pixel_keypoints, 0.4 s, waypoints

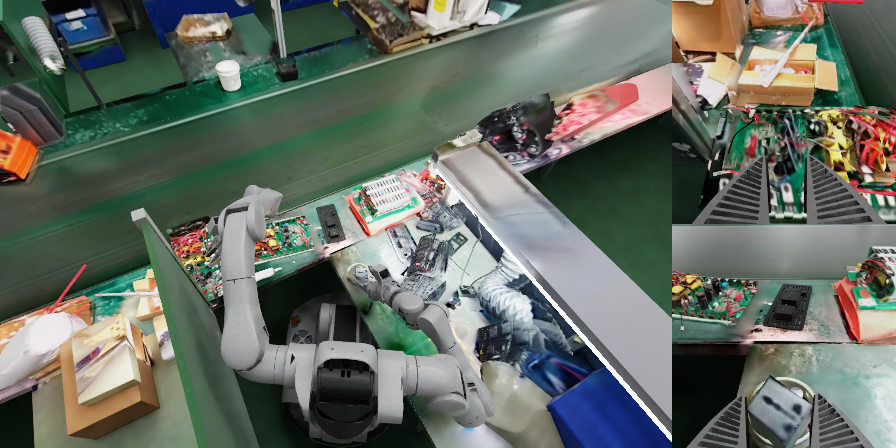R 102 186 1410, -39 -23 89, 87 -40 28, 60. L -466 129 1386, -62 66 43, -45 -74 50, 34. Camera 1346, 1 -56 -83

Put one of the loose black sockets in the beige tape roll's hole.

R542591499522576502531569495 L392521500373541502378561498
